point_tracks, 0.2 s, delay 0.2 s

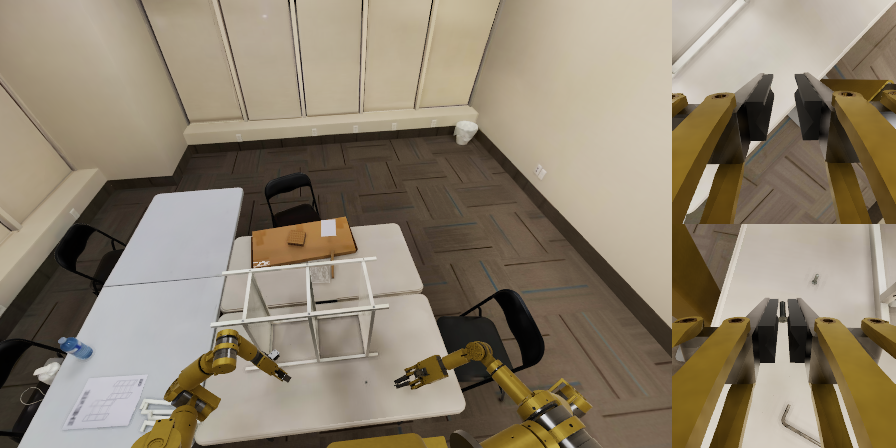R 277 699 1222, -65 59 47, -22 -74 63, 8. L -199 590 1084, 34 67 66, 76 22 -61, 17. Camera 1480, -2 -71 -71
0: (421.1, 374.3, 1.166)
1: (400.4, 387.2, 1.213)
2: (398.1, 380.3, 1.231)
10: (269.4, 365.7, 1.005)
11: (287.9, 378.8, 1.073)
12: (281.6, 373.5, 1.096)

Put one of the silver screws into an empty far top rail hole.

0: (421.6, 361.2, 1.090)
1: (400.5, 375.6, 1.140)
2: (397.9, 370.6, 1.150)
10: (268.6, 365.2, 1.006)
11: (287.2, 378.4, 1.073)
12: (281.0, 373.0, 1.096)
